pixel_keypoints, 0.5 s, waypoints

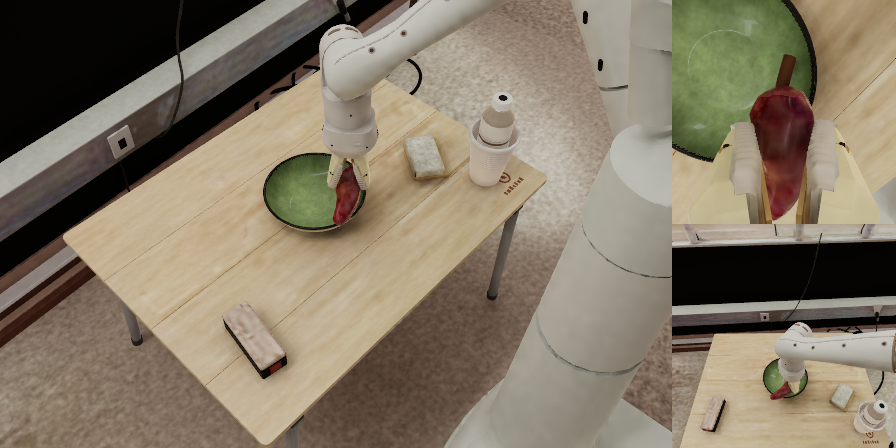R 23 -76 1237, -1 64 77, 100 8 -5, 45. Camera 1027, 0 -63 -78

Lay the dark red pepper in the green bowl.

R478353544474422540484422543
